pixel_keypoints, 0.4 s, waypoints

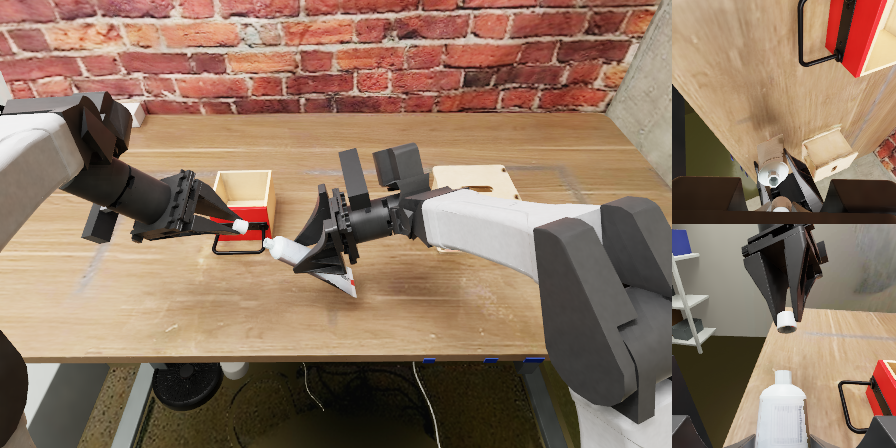R -55 51 619, -97 24 7, -13 -72 69, 42. L -143 1 555, 54 36 76, 9 -92 38, 16. Camera 608, 0 -70 -72

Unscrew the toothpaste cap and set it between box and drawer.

R540521501465555523464540476 L320452519398503504395522513
